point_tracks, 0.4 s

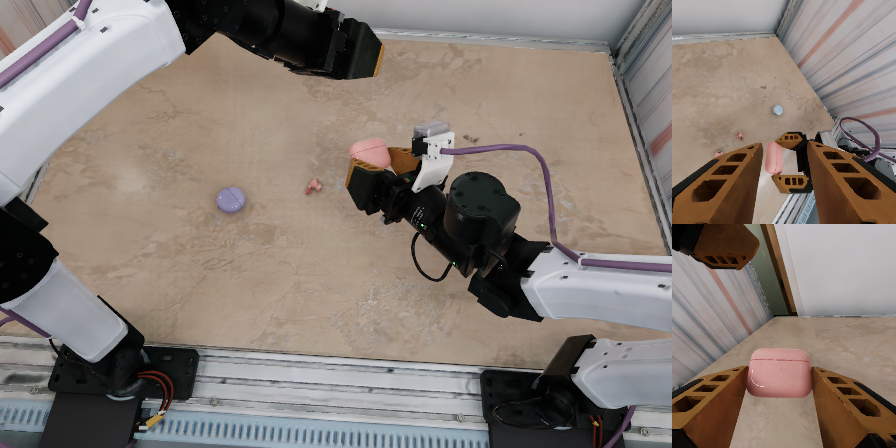R 52 -86 645, -59 -65 48, 77 -28 57, 60. L 28 -190 561, 73 10 68, 63 29 -72, 38. Camera 716, 2 -48 -87
0: (435.1, 216.9, 0.587)
1: (352.0, 167.2, 0.622)
2: (394.7, 155.0, 0.668)
10: (277.9, 26.3, 0.480)
11: (376.8, 65.9, 0.540)
12: (344.0, 63.5, 0.582)

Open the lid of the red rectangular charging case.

0: (466.6, 203.7, 0.563)
1: (379.2, 145.1, 0.568)
2: (417.1, 124.7, 0.612)
10: (308.7, 8.1, 0.455)
11: (412.2, 51.5, 0.509)
12: (375.4, 56.7, 0.554)
